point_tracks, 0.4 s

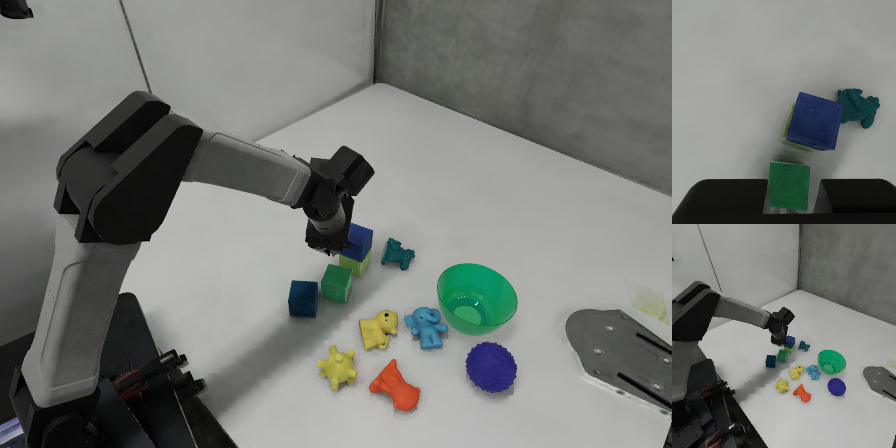R -9 55 786, 10 23 97, 98 13 -14, 5. Camera 718, 0 -73 -69
0: (322.7, 240.8, 0.670)
1: (324.7, 251.5, 0.788)
2: (337.6, 253.4, 0.785)

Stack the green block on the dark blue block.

0: (322.3, 253.5, 0.687)
1: (316.6, 258.3, 0.810)
2: (351.6, 265.7, 0.796)
